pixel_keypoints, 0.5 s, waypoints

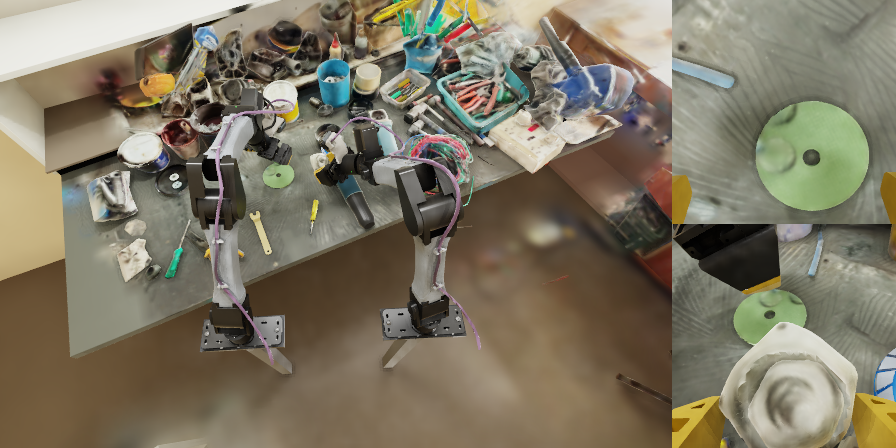R -38 -172 1024, -78 -8 62, 46 -75 48, 60. L -203 -218 1075, 13 16 98, 91 37 -18, 93. Camera 925, -2 -48 -88

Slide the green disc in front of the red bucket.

R523406474485415478489401459 L431383528461418517429398527
